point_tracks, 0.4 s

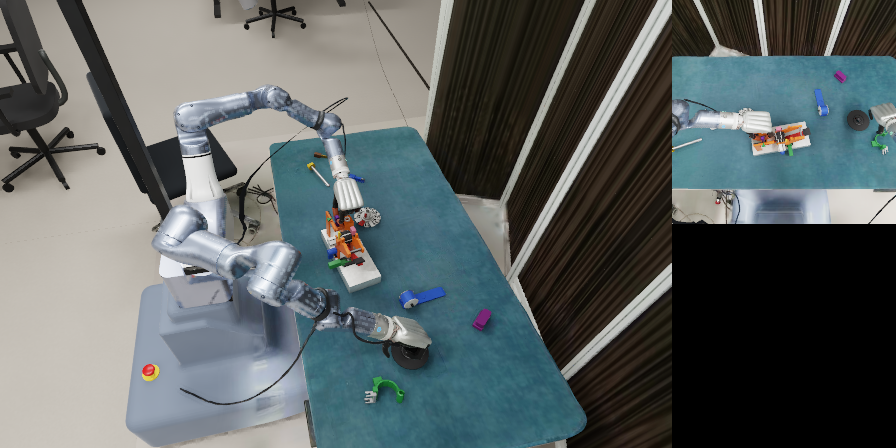R 168 339 1077, -24 56 79, 93 -10 35, 59, tips -25 88 118, -39 137 135, -34 78 77, -48 82 64, -65 80 58. L 3 -17 1355, -36 72 60, 36 70 -62, 13, tips -6 102 109, 12 112 144, 13 82 71, 32 78 72, 49 80 66. Camera 1142, -1 -67 -75
0: (417.2, 336.2, 0.982)
1: (386.1, 355.0, 1.063)
2: (412.2, 348.7, 1.091)
3: (-0.025, 0.088, 0.118)
4: (-0.039, 0.137, 0.135)
5: (-0.034, 0.078, 0.077)
6: (-0.048, 0.082, 0.064)
7: (-0.065, 0.080, 0.058)
10: (350.8, 191.5, 1.283)
11: (338.6, 222.4, 1.345)
12: (335.1, 215.6, 1.365)
13: (-0.006, 0.102, 0.109)
14: (0.012, 0.112, 0.144)
15: (0.013, 0.082, 0.071)
16: (0.032, 0.078, 0.072)
17: (0.049, 0.080, 0.066)

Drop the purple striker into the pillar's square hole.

0: (417.3, 336.1, 0.983)
1: (385.4, 355.2, 1.063)
2: (412.8, 348.6, 1.092)
3: (-0.025, 0.089, 0.118)
4: (-0.039, 0.136, 0.135)
10: (350.4, 194.0, 1.292)
11: (337.7, 223.3, 1.357)
12: (335.6, 219.2, 1.369)
